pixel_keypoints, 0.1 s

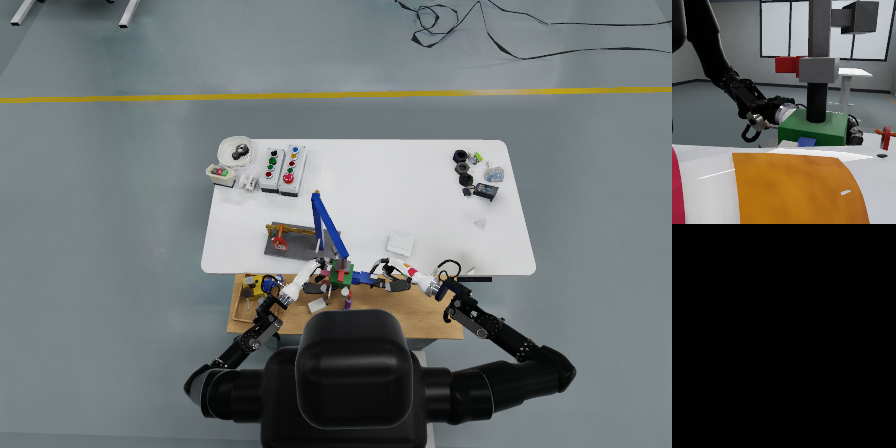R 109 160 1074, -98 17 -10, -20 -89 41, 26, tips -70 112 181, -80 168 200, -69 120 144, -87 119 134, -108 124 126. L 2 164 1122, 97 9 -22, 18 -89 41, 64, tips -1 129 174, 1 212 182, 17 144 132, 32 153 122, 53 161 116. Camera 1237, -1 -44 -90

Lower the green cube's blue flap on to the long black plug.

R576569501539594499535568502t500501500i500500500 L464572500503564497499596503t500500500i500499500
